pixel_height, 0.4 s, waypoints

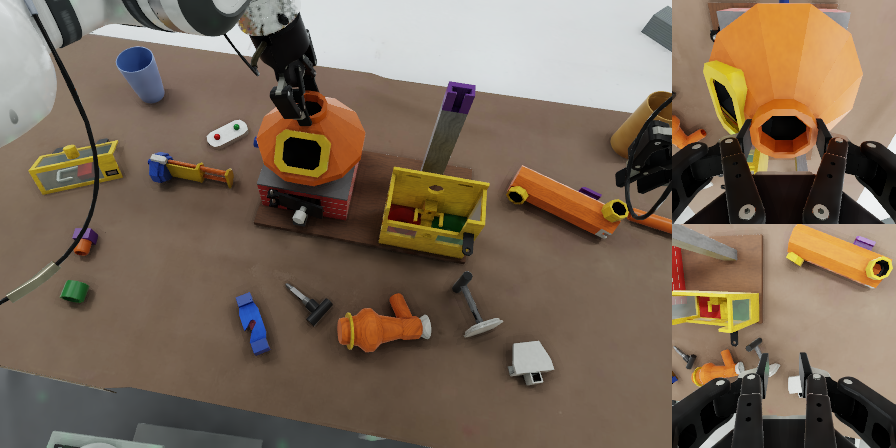R 389 462 303, -23 96 12, 95 25 -16, 31. L -40 542 496, 26 97 -5, 19 0 98, 61. Camera 763, 1 89 46, 100 -1 0

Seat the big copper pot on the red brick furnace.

R636180301500500500501 L309111211500501500460
